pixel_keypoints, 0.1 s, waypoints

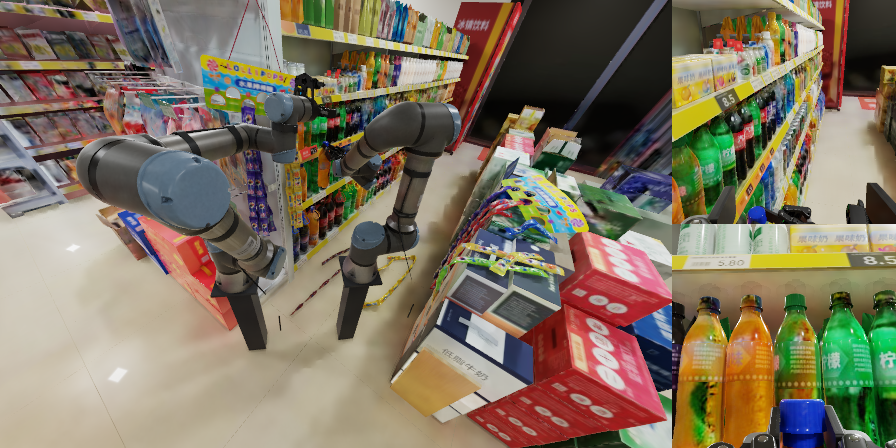R -52 -409 1134, -72 -68 13, 57 -48 67, 32. L -51 -446 859, 36 -41 84, 92 31 -24, 88. Camera 1346, 9 -77 -63

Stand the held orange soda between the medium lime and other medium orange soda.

R506410520488390528490388509 L473330501499335501475328501
